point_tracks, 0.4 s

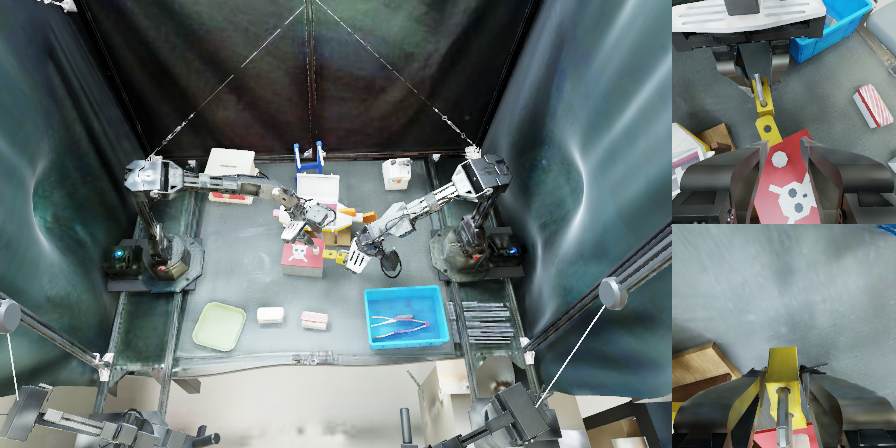R 43 110 1416, -27 42 87, -40 77 -49, 22. L -56 53 1357, 51 67 53, -49 74 -46, 26. Camera 1340, 1 -53 -85
0: (362.3, 245.0, 1.312)
1: (352.6, 254.2, 1.427)
2: (347.3, 265.3, 1.406)
10: (294.3, 214.0, 1.293)
11: (313.1, 247.9, 1.347)
12: (321.1, 236.0, 1.368)

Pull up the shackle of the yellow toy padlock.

0: (362.7, 247.3, 1.327)
1: (353.2, 257.7, 1.440)
2: (349.6, 265.5, 1.425)
10: (295.1, 212.8, 1.293)
11: (314.3, 246.9, 1.344)
12: (322.3, 235.1, 1.366)
